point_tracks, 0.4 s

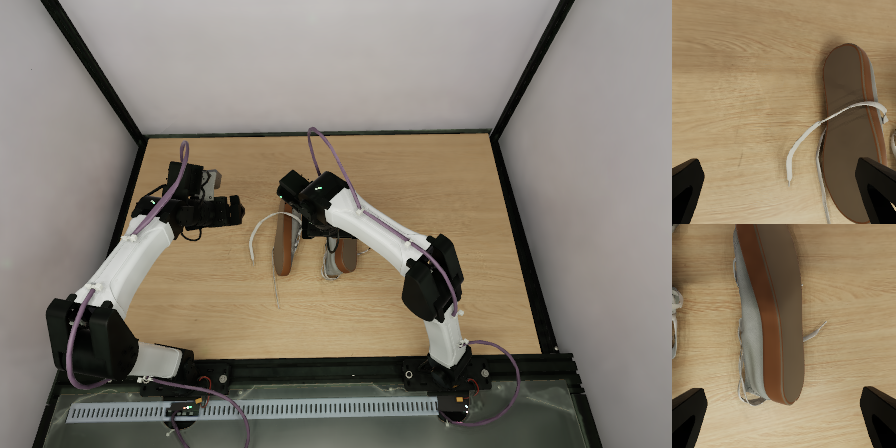R 4 11 929, 19 19 96, 98 0 -19, 92. L -273 -26 947, 21 -2 98, 97 -10 -21, 92. Camera 978, -1 -50 -87
0: (327.2, 218.5, 0.814)
1: (315.1, 228.8, 0.940)
2: (361.0, 228.7, 0.918)
10: (196.4, 212.7, 0.830)
11: (245.3, 210.7, 0.935)
12: (203.5, 215.8, 0.959)

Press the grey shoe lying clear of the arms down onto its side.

0: (326.1, 218.1, 0.814)
1: (313.8, 226.8, 0.941)
2: (359.7, 226.7, 0.920)
10: (196.4, 212.6, 0.830)
11: (245.3, 210.7, 0.935)
12: (203.4, 215.8, 0.959)
